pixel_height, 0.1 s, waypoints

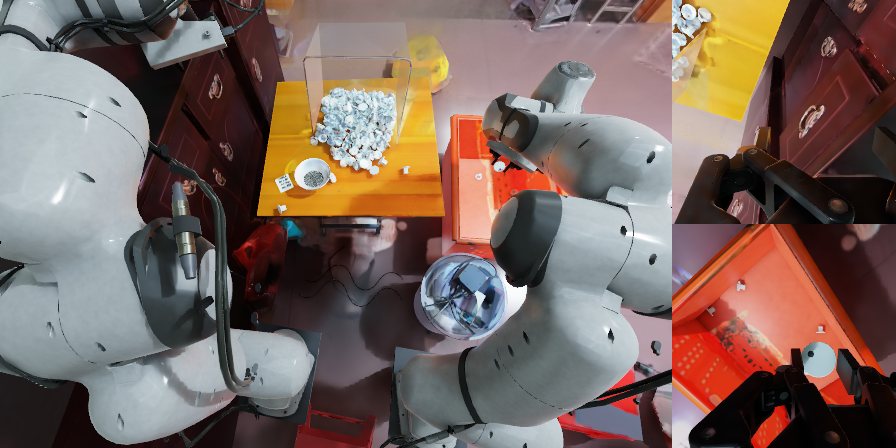R 455 791 508, 2 100 2, -71 0 70, 37. L -335 448 590, -12 94 32, -94 0 -35, 89. Camera 845, -6 92 38, 100 7 0

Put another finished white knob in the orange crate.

R489162058498489502521 L203062396499501500499
